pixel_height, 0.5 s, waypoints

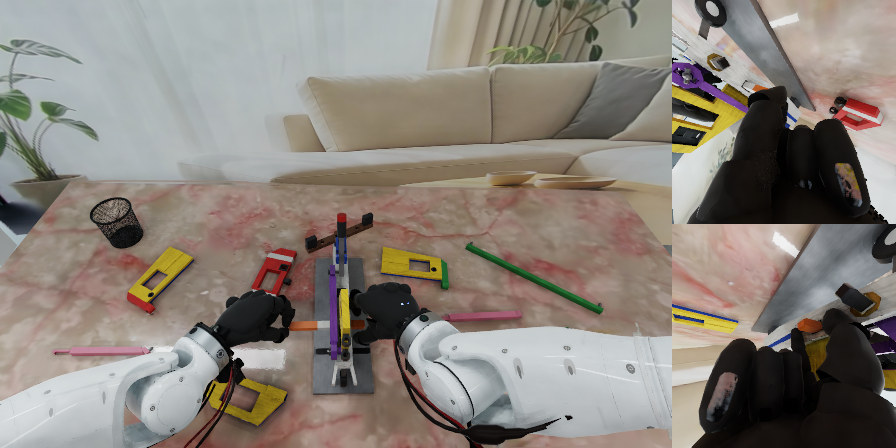R 50 614 324, -66 75 -2, 3 0 -100, 33, tips -4 -133 192, 7 -169 187, -26 -133 97, -14 -131 88, 7 -125 77. L -74 609 322, 78 62 3, -3 -1 100, 0, tips -24 142 186, -26 133 172, -41 124 94, -31 126 85, -12 122 85. Camera 689, 1 73 68, 100 -1 0

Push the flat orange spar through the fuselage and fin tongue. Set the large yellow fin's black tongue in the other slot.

R360324075500500500499t500500500i500500500r500500500 L297324080500500500501t500500500r500500500
